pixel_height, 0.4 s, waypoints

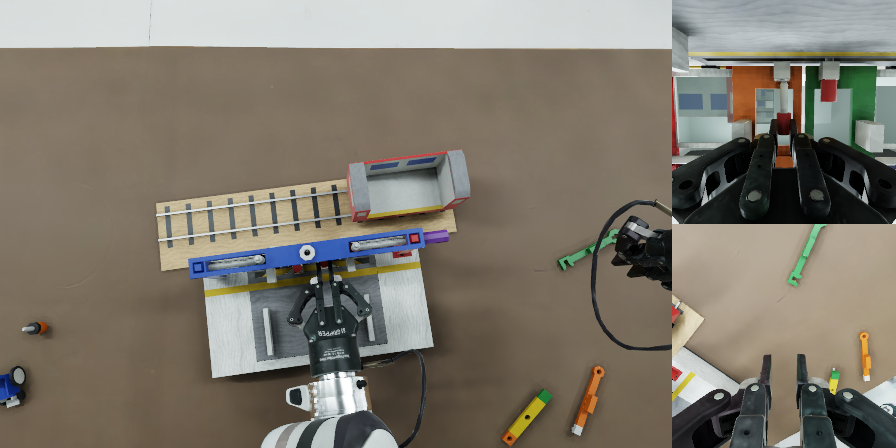R 399 614 41, 0 100 -1, 77 -1 -64, 20. L -9 743 42, -12 25 96, -99 0 -13, 14. Camera 873, 1 99 15, 100 -1 0

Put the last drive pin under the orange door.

R629264259500500500499 L325268123500500500486
